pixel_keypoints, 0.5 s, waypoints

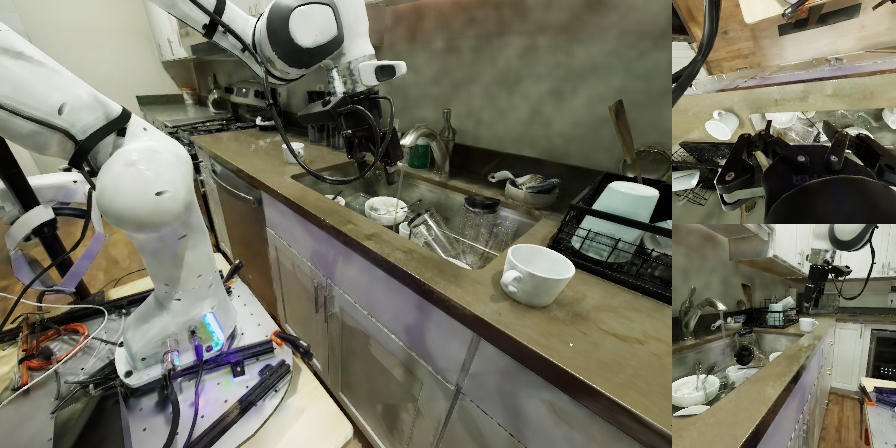R 86 -87 547, 30 85 43, -47 -27 84, 88. Camera 337, 0 -87 -49

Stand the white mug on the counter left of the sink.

R557354435577453487555443417
